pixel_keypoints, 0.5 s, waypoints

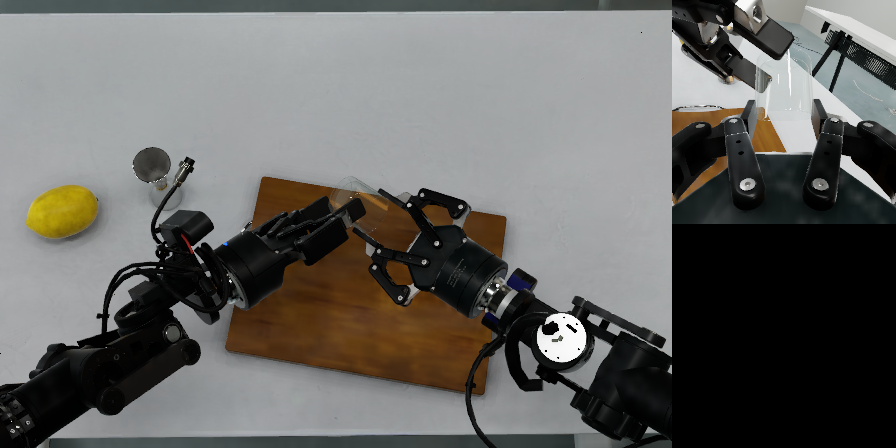R 45 -11 1117, -76 -52 40, 55 -83 -4, 51. L 7 -20 1098, 76 -51 41, 51 6 -86, 71. Camera 1209, 0 -31 -95

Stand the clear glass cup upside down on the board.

R620568500530503499544471501 L437546505526466525509465484
